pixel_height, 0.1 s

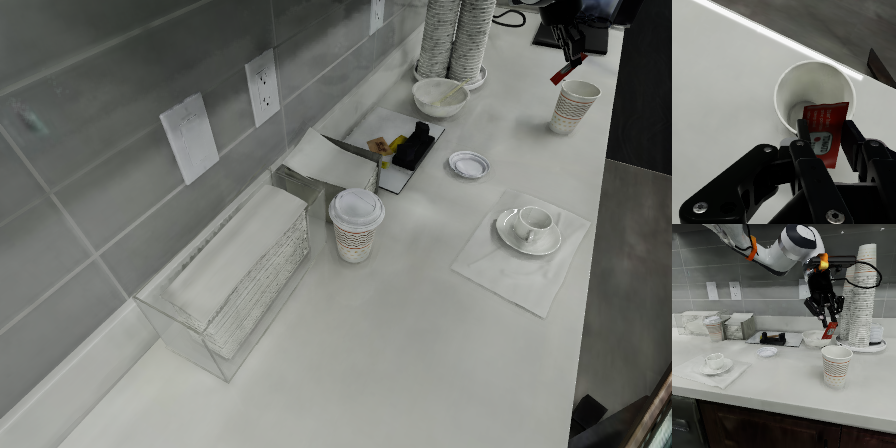R 552 389 874, 57 82 -1, -3 1 -100, 28. Camera 576, 0 74 67, 100 -1 0

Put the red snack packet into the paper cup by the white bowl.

R582056193500496495473
